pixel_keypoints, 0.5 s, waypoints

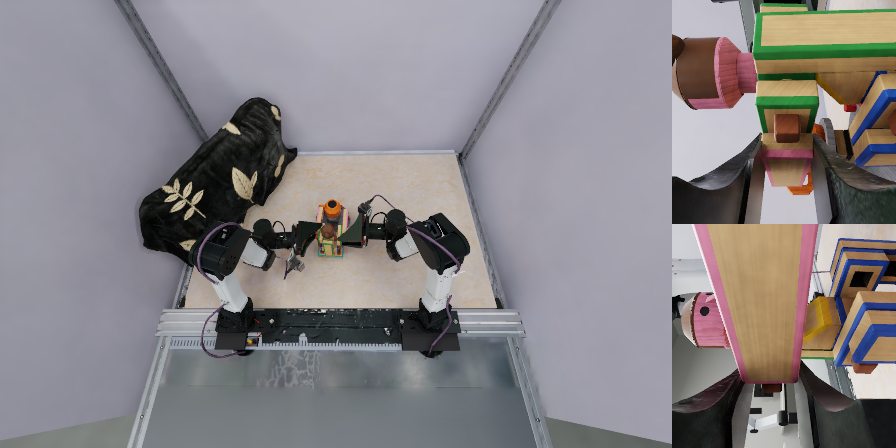R 19 52 921, -100 -4 6, 4 43 90, 31. L -59 18 944, 100 -6 1, 2 46 89, 31. Camera 979, -2 -48 -88

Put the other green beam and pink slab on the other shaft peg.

R537524499501520517502523487 L451512494486513477486509506
